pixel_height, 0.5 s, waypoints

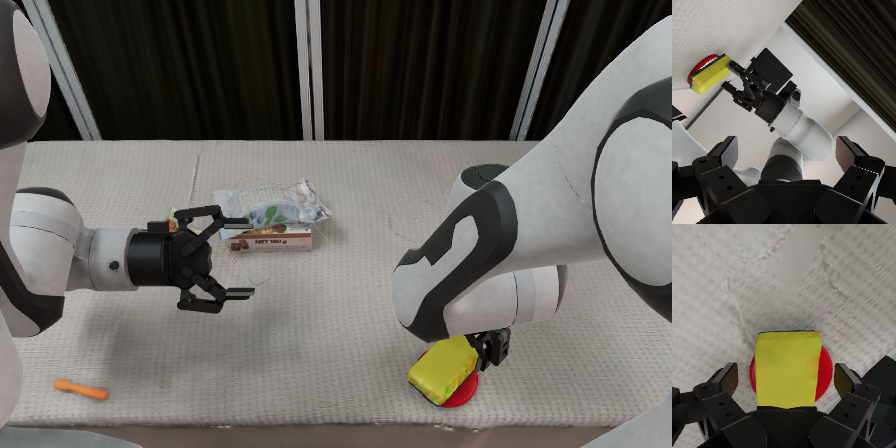R 178 784 405, 2 99 -12, 71 -9 -69, 85. L -120 646 467, 100 0 0, 0 -72 70, 85. Camera 837, 0 77 63, 100 0 0

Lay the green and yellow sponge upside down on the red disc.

R466322130500501499501 L249259191500500500501
